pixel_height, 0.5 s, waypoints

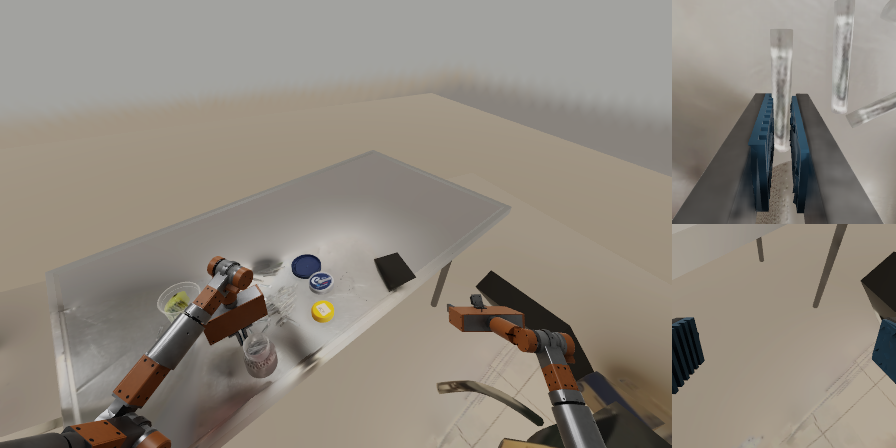R 396 745 548, 1 65 76, 100 -2 0, 88. L -265 758 456, 0 100 0, 81 1 59, 7. Base. Camera 787, 0 61 79, 100 0 0

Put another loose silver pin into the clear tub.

R466308041500500500500 L224317105499498499493 B500500500
